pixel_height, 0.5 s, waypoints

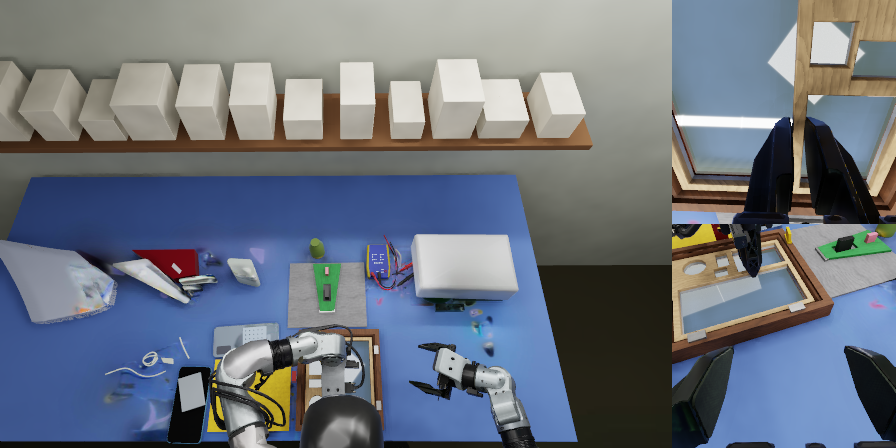R 177 1001 170, -81 50 29, 34 1 94, 74. L -13 1072 182, 1 100 -3, -100 1 0, 8. Camera 1095, -1 89 46, 100 1 0

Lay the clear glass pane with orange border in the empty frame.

R419365093500500500501 L334366020500500500513
